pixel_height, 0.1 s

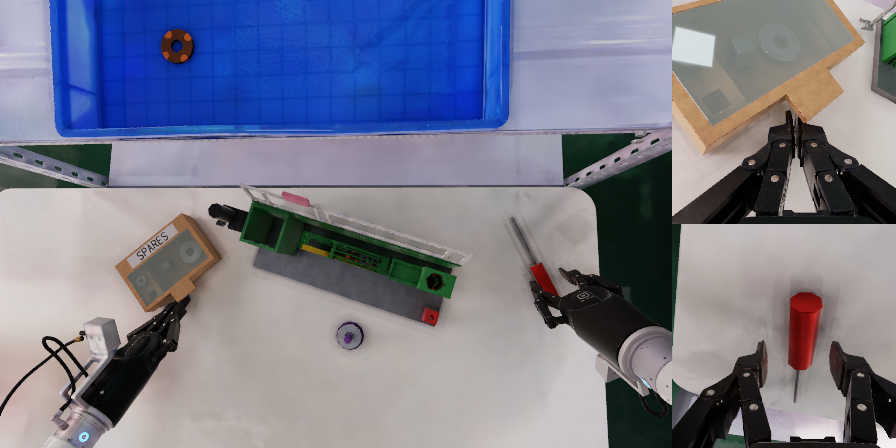R 281 843 -13, -16 91 37, -91 1 -41, 47. L -381 837 -52, 29 64 71, 92 -39 -2, 0. Camera 870, -11 99 11, 99 11 0

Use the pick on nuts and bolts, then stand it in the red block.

R543280015500501501499 L180298058501501500500
